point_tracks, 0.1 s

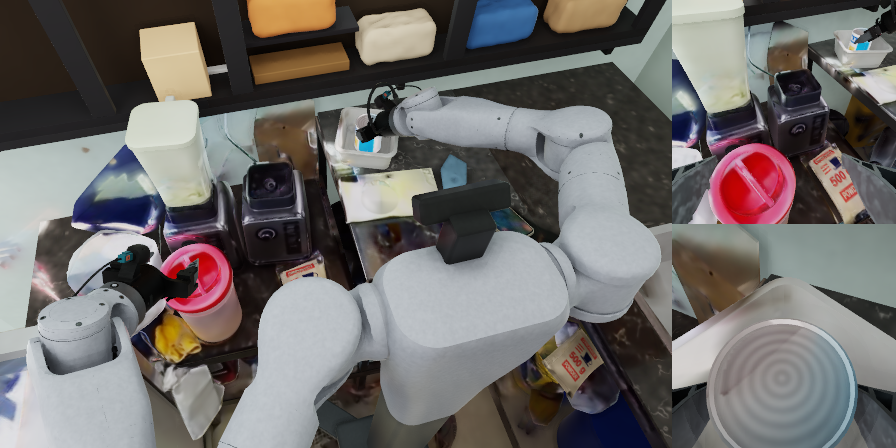R 88 -252 1224, -42 -5 90, 80 -49 35, 73. L -286 67 809, 13 -35 93, 99 14 -9, 83. Camera 1168, 0 -58 -81
0: (393.5, 122.6, 1.115)
1: (355.5, 136.6, 1.208)
2: (382.7, 122.0, 1.240)
10: (136.9, 295.4, 0.698)
11: (201.4, 266.3, 0.805)
12: (145.8, 257.9, 0.814)

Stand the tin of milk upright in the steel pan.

0: (393.1, 126.0, 1.122)
1: (357.4, 138.8, 1.217)
2: (380.6, 126.3, 1.245)
